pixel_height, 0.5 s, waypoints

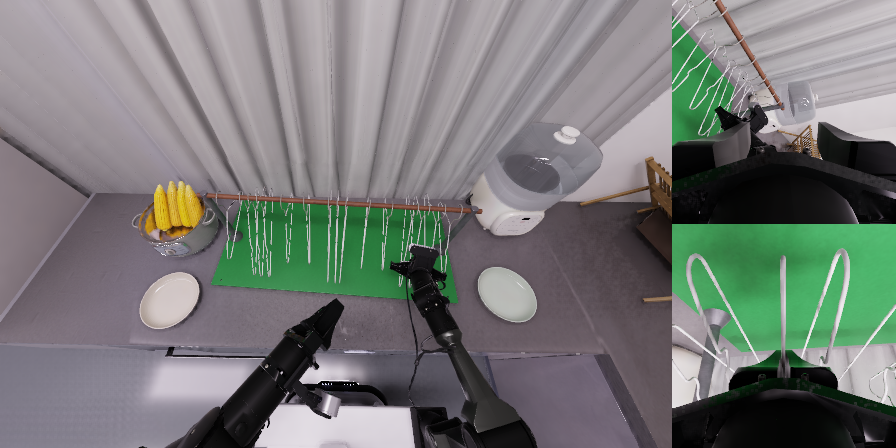R 256 711 301, 17 68 71, -97 0 23, 2. L -13 428 86, 62 19 76, 33 -94 -3, 60. Camera 865, 0 85 53, 100 0 0

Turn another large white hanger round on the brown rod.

R422248209493495503498 L329312436500500500501
